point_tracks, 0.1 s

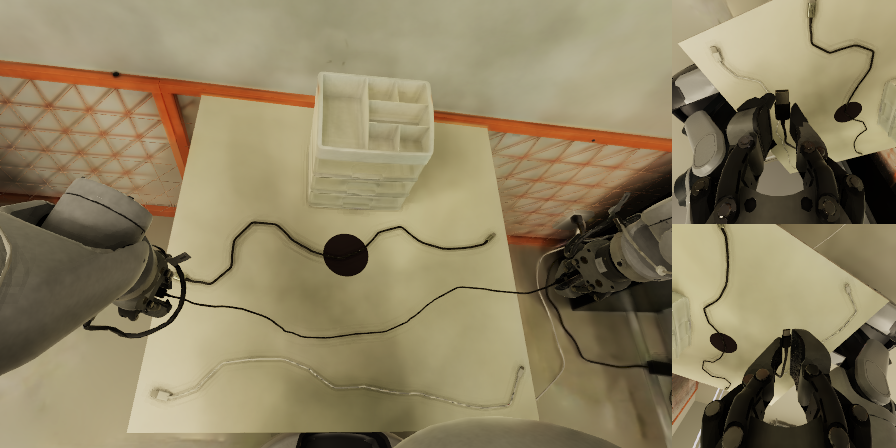R 393 96 707, -14 34 93, 42 87 -26, 7. L -261 100 605, -14 34 93, 33 -87 37, 13. Camera 863, 14 -44 -89
0: (616.9, 262.2, 0.596)
1: (558.6, 272.7, 0.711)
2: (567.5, 287.0, 0.704)
10: (133.3, 273.2, 0.493)
11: (164.6, 281.3, 0.611)
12: (153.6, 302.1, 0.599)

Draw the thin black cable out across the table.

0: (620.3, 264.0, 0.614)
1: (564.6, 276.9, 0.728)
2: (570.5, 287.4, 0.722)
10: (121.1, 276.3, 0.507)
11: (151.8, 288.9, 0.621)
12: (146.0, 301.5, 0.614)
